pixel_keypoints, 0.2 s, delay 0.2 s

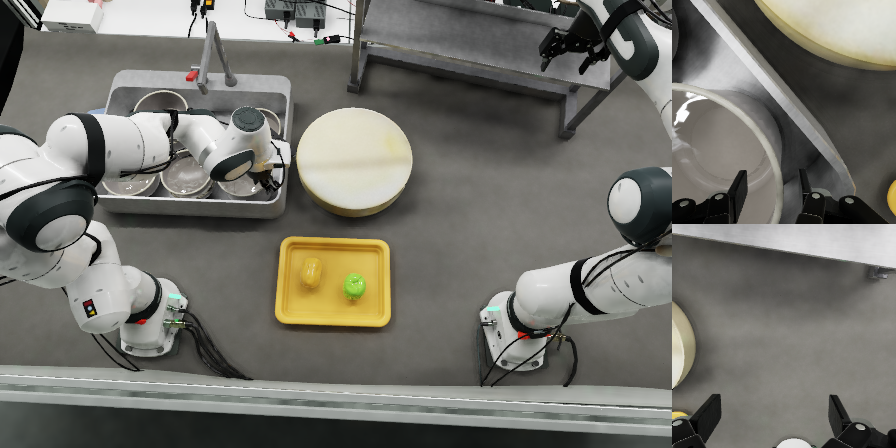R 542 -368 983, -3 46 89, 100 9 -2, 89. L -219 -113 1218, -7 33 94, 74 65 -17, 47. Camera 1220, 1 -35 -94

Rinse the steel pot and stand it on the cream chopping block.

L422420506434456507421438506
